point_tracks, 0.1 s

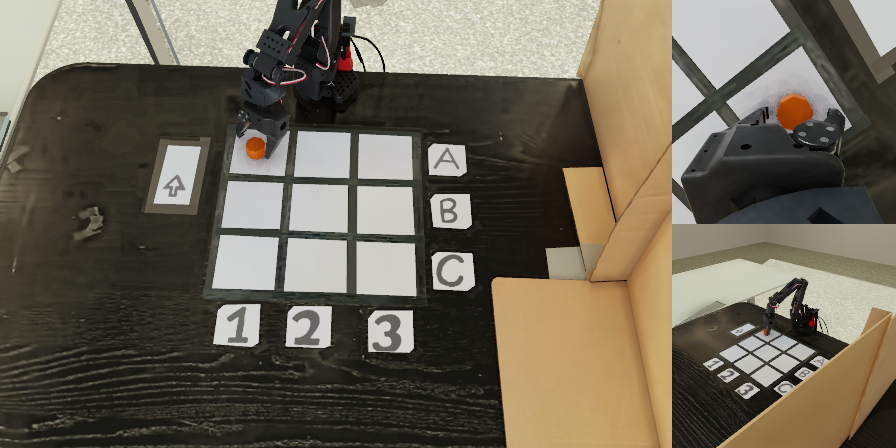R -120 -120 982, -13 65 75, -79 -53 32, 50. Camera 795, 3 -53 -85
0: (263.4, 85.6, 0.892)
1: (277.0, 158.7, 0.971)
2: (243.5, 137.0, 0.993)

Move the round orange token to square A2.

0: (257.1, 84.9, 0.893)
1: (262.5, 152.8, 0.976)
2: (245.5, 140.8, 0.989)
